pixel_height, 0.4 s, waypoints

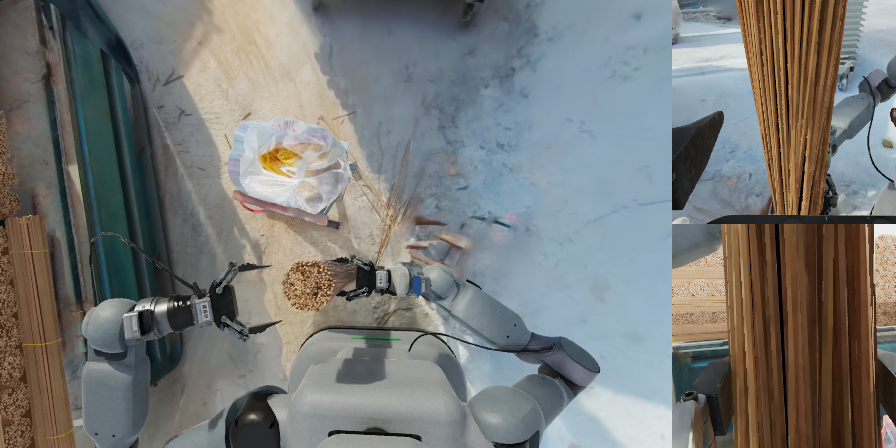R -122 890 -62, -95 -31 9, 9 2 100, 70. L -184 661 -79, 97 14 19, 20 0 -98, 101. Camera 1412, -11 99 7, 99 11 0

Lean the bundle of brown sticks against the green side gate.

R326277537502500503459 L277293751500500500500
